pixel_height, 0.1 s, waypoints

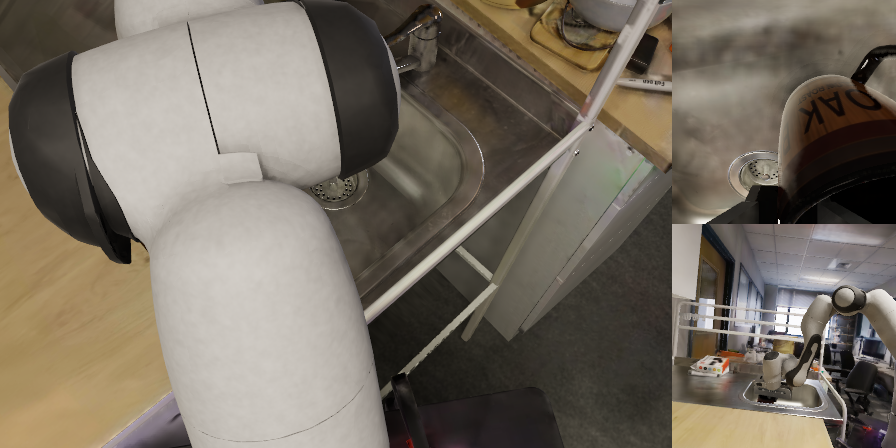R -128 839 561, 36 91 22, -54 1 84, 10. Camera 965, 0 88 47, 100 0 0

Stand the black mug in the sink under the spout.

R248153131501502500490
